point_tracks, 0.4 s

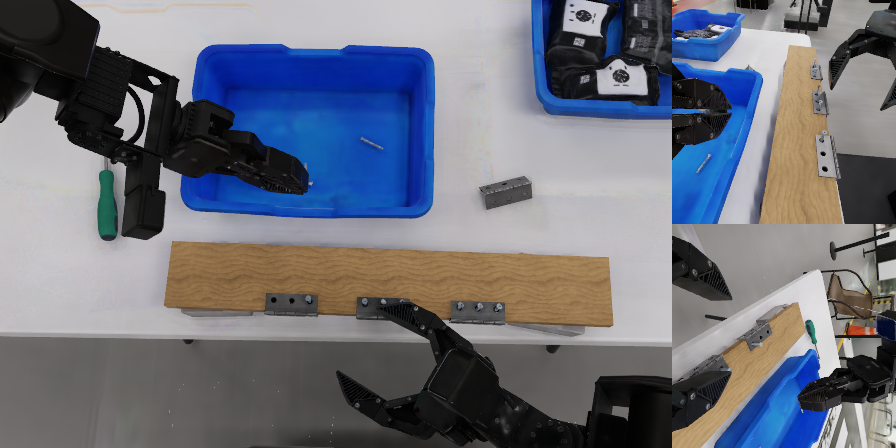R 28 135 749, -70 -29 65, 54 -81 22, 80. L -47 -52 791, 77 30 57, -64 28 71, 3. Camera 854, -5 -30 -95
0: (446.8, 391.1, 0.671)
1: (337.2, 380.9, 0.738)
2: (384.1, 305.9, 0.760)
10: (209.1, 144.2, 0.723)
11: (291.3, 184.0, 0.800)
12: (302.9, 177.6, 0.783)

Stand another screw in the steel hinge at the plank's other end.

0: (446.8, 391.1, 0.671)
1: (337.2, 381.1, 0.738)
2: (384.0, 306.0, 0.760)
10: (190.4, 176.9, 0.730)
11: (285.5, 206.3, 0.789)
12: (292.7, 196.6, 0.775)
